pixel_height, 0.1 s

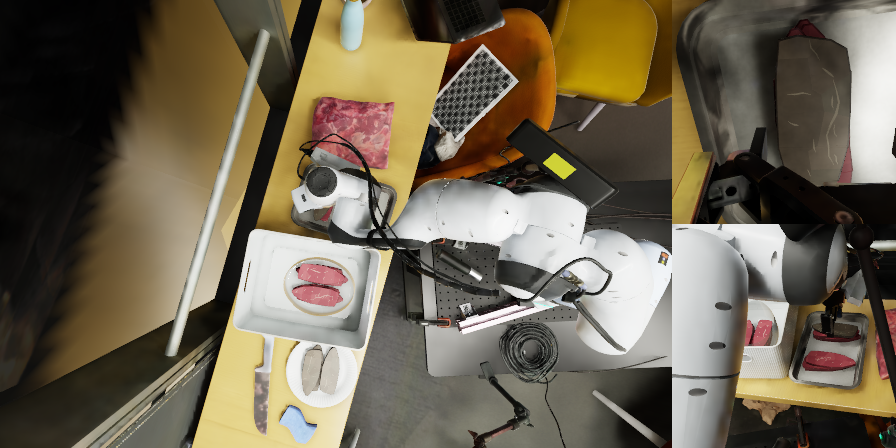R -30 1124 119, 2 100 1, 91 -1 -41, 89. Camera 1175, 0 100 3, 100 0 0

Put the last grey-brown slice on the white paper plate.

R326198037500497501499
